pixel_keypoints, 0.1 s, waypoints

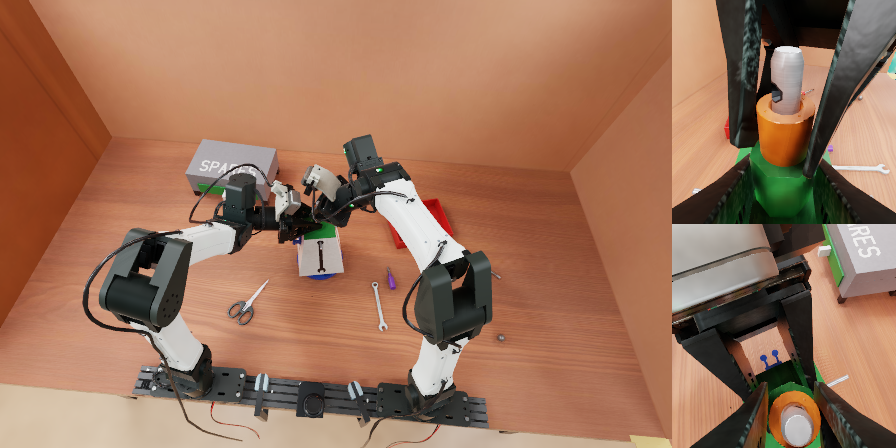R -45 -30 842, -68 23 70, 30 -78 55, 30. L -46 -10 869, 97 1 24, 13 82 -55, 34. Camera 920, 2 -55 -83

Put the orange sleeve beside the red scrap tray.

R517458498478488505483470494 L429491500481504505479482497
